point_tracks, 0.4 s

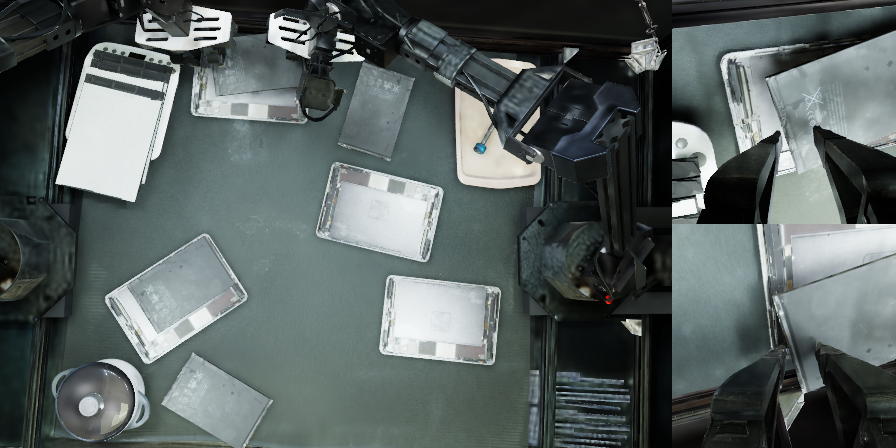R -58 -283 813, -31 2 95, -95 -10 -31, 20. L -203 -267 800, 22 8 97, 97 6 -22, 22. Camera 840, 6 -7 -100
0: (321.8, 28.5, 0.699)
1: (312.9, 59.8, 0.819)
2: (290.1, 55.0, 0.807)
10: (175.5, 30.2, 0.684)
11: (226.2, 64.2, 0.795)
12: (202.9, 64.5, 0.805)

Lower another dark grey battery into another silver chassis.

0: (309.1, 44.7, 0.701)
1: (299.4, 74.7, 0.820)
2: (277.8, 71.0, 0.807)
10: (175.8, 33.9, 0.693)
11: (225.0, 67.3, 0.806)
12: (203.4, 67.8, 0.815)
